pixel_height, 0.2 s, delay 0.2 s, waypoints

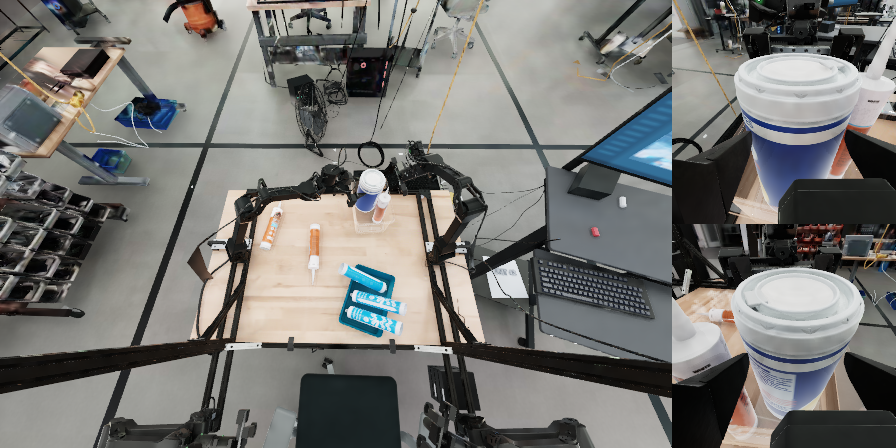R 204 826 590, -93 35 -15, -16 -1 99, 76. L 104 826 567, 90 34 27, 29 0 -96, 76. Camera 1031, -1 91 42, 100 1 0

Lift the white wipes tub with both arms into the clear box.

R381186178500499501496 L361190177501501499496
